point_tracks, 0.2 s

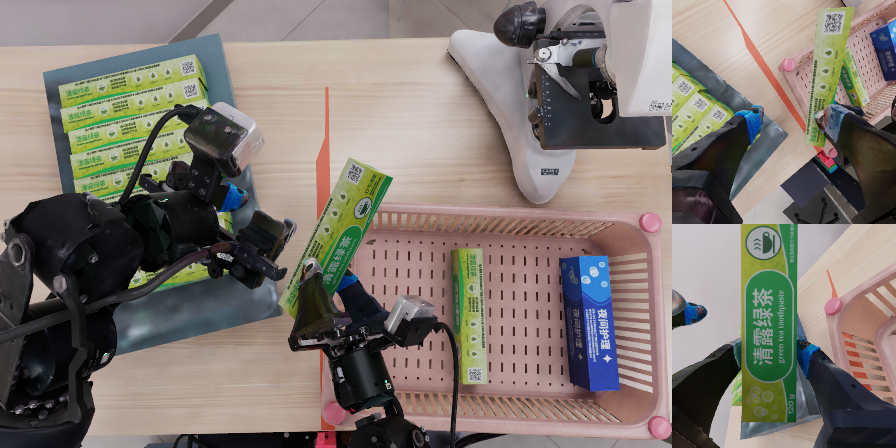R -13 50 535, -32 -86 39, 61 12 78, 41. L -71 -9 469, 46 -12 88, 80 48 -35, 56. Camera 714, 0 -13 -99
0: (361.1, 372.3, 0.489)
1: (307.0, 266.6, 0.511)
2: (341.2, 269.2, 0.559)
10: (172.1, 231.2, 0.363)
11: (294.2, 233.3, 0.455)
12: (236.6, 196.8, 0.482)

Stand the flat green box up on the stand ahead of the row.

0: (350.4, 366.0, 0.493)
1: (307.5, 261.8, 0.525)
2: (318.5, 262.2, 0.541)
10: (181.9, 219.5, 0.364)
11: (304.4, 231.8, 0.453)
12: (249.6, 195.2, 0.484)
